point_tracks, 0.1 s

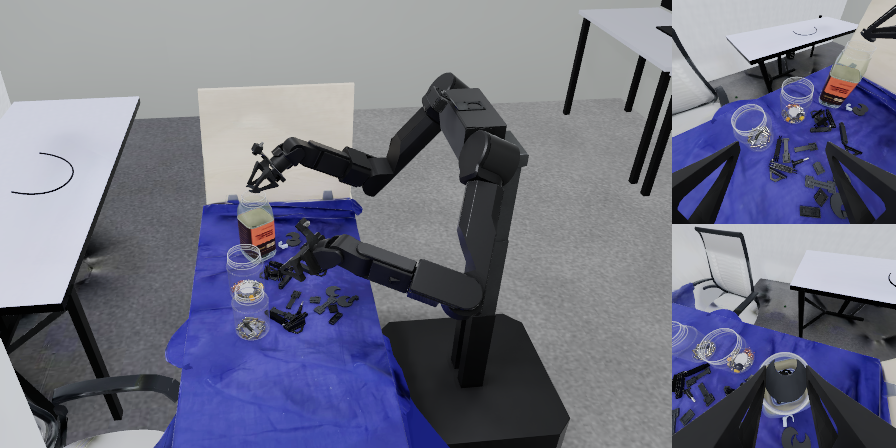R -255 -118 1937, -75 66 5, -41 -51 75, 44. L -112 95 1679, -76 18 63, 48 -50 72, 99. Camera 1260, 0 -83 -56
0: (282.4, 160.2, 1.932)
1: (256.8, 190.9, 1.913)
2: (250.4, 181.2, 1.961)
10: (327.8, 252.8, 1.603)
11: (305.8, 247.9, 1.722)
12: (282.3, 271.7, 1.636)

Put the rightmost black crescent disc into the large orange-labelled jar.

0: (281.9, 160.3, 1.929)
1: (256.0, 190.6, 1.913)
2: (250.2, 182.0, 1.956)
10: (327.8, 252.7, 1.603)
11: (305.9, 247.8, 1.722)
12: (282.1, 271.8, 1.636)
